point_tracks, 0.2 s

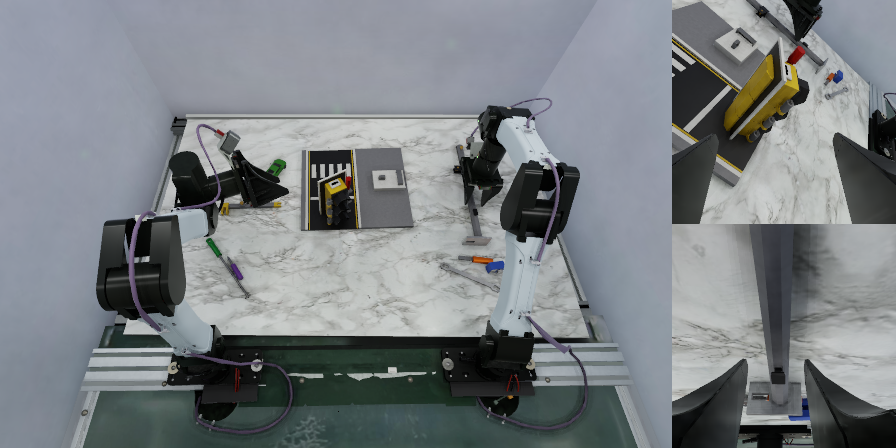R 381 -64 956, 0 56 83, 100 1 -1, 40. L -133 -93 810, 91 -33 23, 35 36 -86, 85. Camera 840, 0 -49 -87
0: (491.0, 170.8, 0.856)
1: (463.9, 200.7, 0.956)
2: (486.0, 200.8, 0.955)
10: (228.1, 200.6, 0.783)
11: (283.9, 190.6, 0.765)
12: (274.5, 178.5, 0.856)

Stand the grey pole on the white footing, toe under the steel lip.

0: (487.1, 175.2, 0.876)
1: (461.0, 202.9, 0.979)
2: (482.5, 202.9, 0.978)
